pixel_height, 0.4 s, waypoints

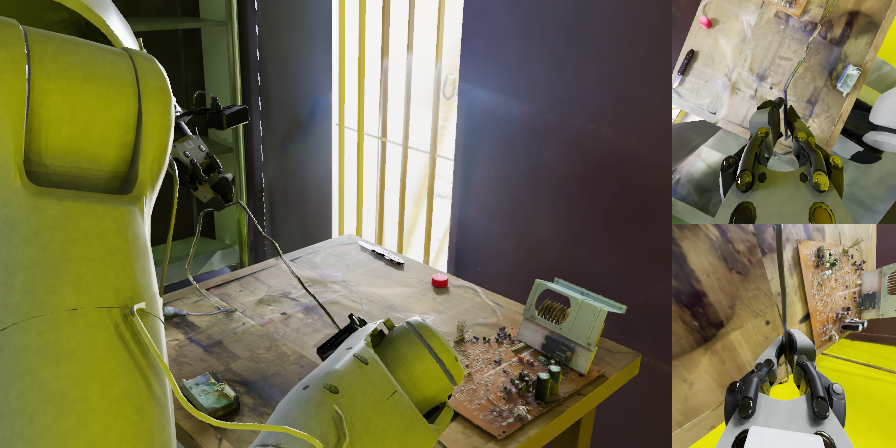R 101 515 668, 18 70 69, 78 -53 33, 4. L -182 350 995, 61 75 -28, -41 0 -91, 4. Camera 553, 0 36 93, 100 0 0

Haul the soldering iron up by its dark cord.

R424419044502500500496 L223204202500500500496
